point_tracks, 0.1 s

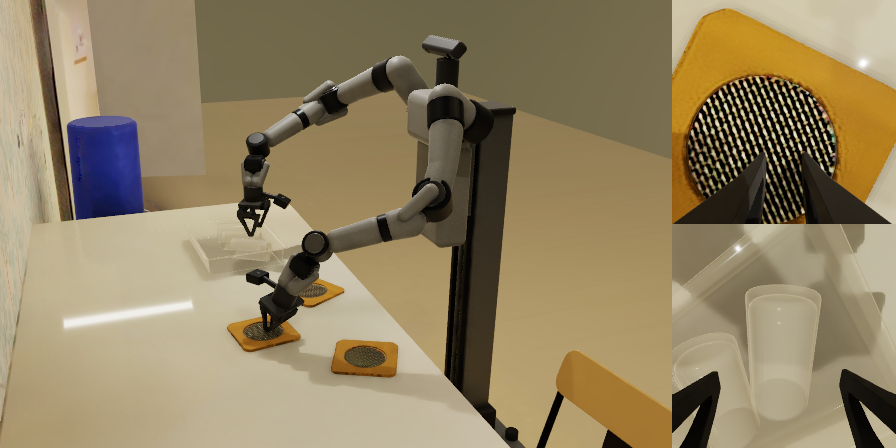R -242 13 2151, 1 94 34, -21 33 -92, 78. L -160 249 1754, -37 75 54, 59 -26 77, 22. Camera 852, 0 -94 -34
0: (253.2, 189.8, 2.110)
1: (260.0, 222.8, 2.196)
2: (249.9, 233.8, 2.106)
10: (286.9, 291.3, 1.689)
11: (276.1, 322.7, 1.770)
12: (264.6, 329.1, 1.738)

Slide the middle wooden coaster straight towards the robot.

0: (253.2, 189.7, 2.110)
1: (260.0, 222.7, 2.196)
2: (249.8, 233.8, 2.105)
10: (297.2, 295.7, 1.697)
11: (287.3, 327.8, 1.777)
12: (276.4, 334.5, 1.745)
